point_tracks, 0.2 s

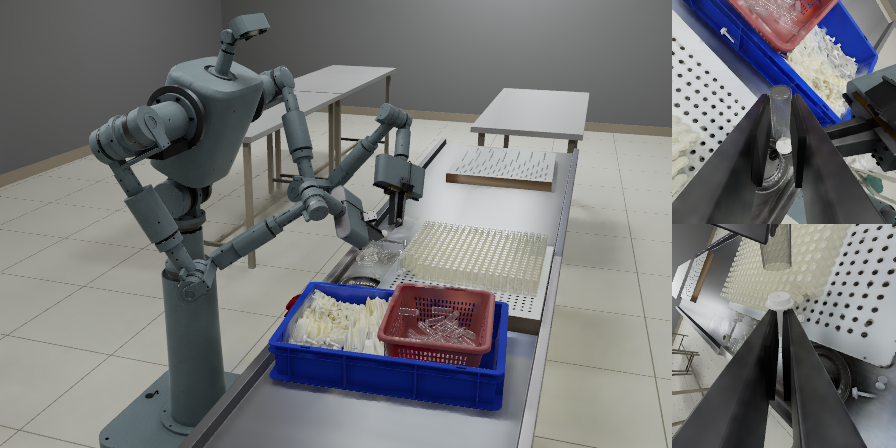R 115 32 1956, 59 37 71, 14 83 -55, 3. L 164 -8 1927, -11 94 -34, -84 -27 -47, 14. Camera 889, 0 -94 -34
0: (352.4, 219.0, 1.871)
1: (376.6, 231.9, 1.963)
2: (378.0, 238.9, 1.950)
10: (399.3, 181.0, 1.967)
11: (390.8, 219.4, 1.919)
12: (400.7, 222.7, 1.935)

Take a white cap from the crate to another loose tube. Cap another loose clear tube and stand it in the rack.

0: (353.8, 217.6, 1.868)
1: (378.0, 231.4, 1.958)
2: (379.2, 237.4, 1.947)
10: (401.0, 180.2, 1.962)
11: (394.3, 218.8, 1.914)
12: (399.9, 221.0, 1.924)
